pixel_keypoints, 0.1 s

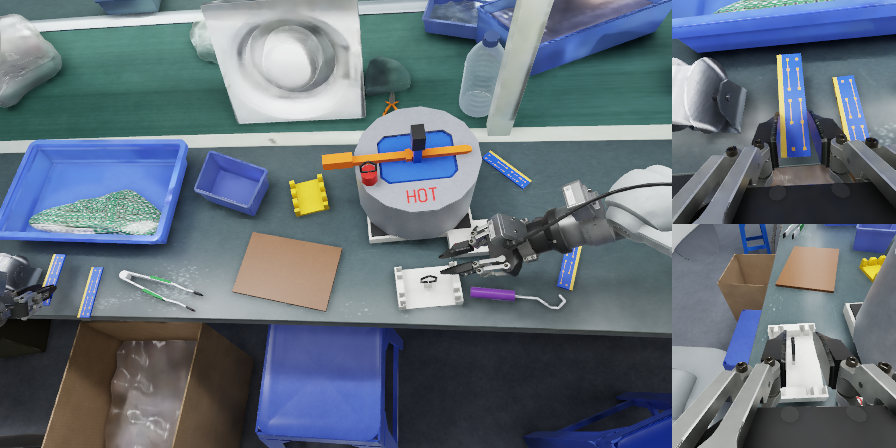R 184 67 786, -78 31 55, -1 -88 48, 27. L -571 127 922, 11 -19 98, 99 2 -11, 25. Camera 850, -12 -44 -89

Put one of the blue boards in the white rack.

R675515457605571460601527465 L173632490226594491216593488
